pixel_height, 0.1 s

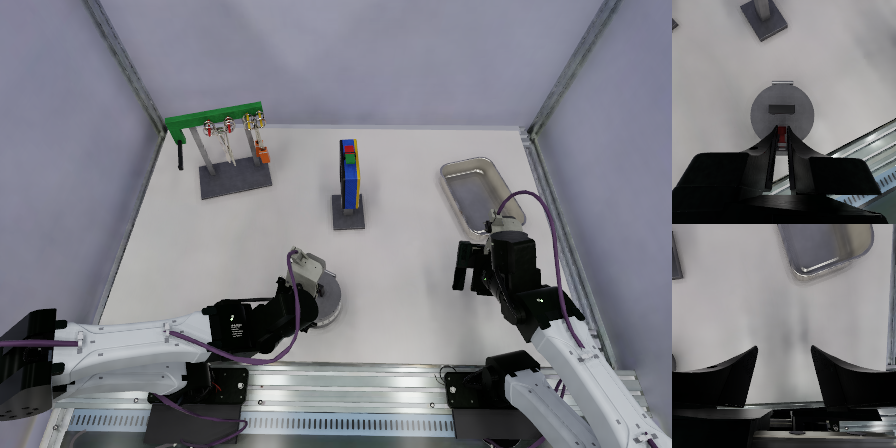R 301 751 329, 5 71 71, 100 0 -8, 84. L -65 753 273, 38 59 71, 88 1 -48, 12. Camera 854, -1 85 52, 100 1 0

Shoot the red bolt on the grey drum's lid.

R477273104 L305302095500498500493
